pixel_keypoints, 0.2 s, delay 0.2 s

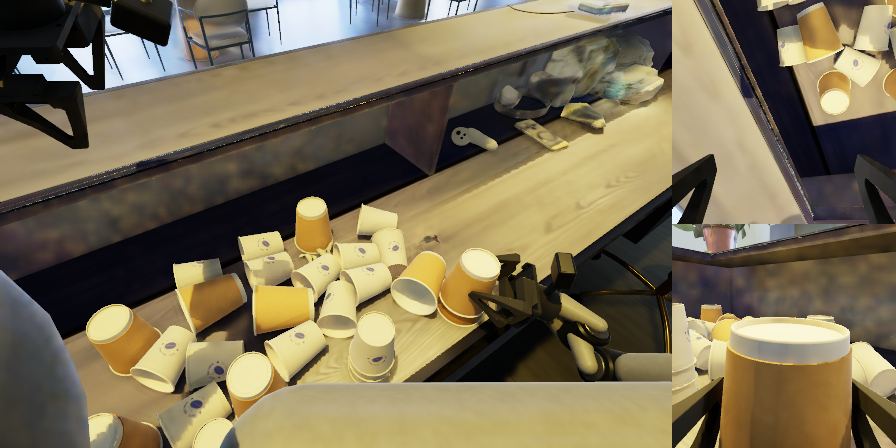R 244 93 575, -93 -36 2, 29 -70 65, 73. L -256 -119 337, -10 55 83, 19 83 -52, 89. Base. Camera 574, 0 -70 -71

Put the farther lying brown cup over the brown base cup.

R706615503640610508642549501 L163128500238383500260279500 B500500500
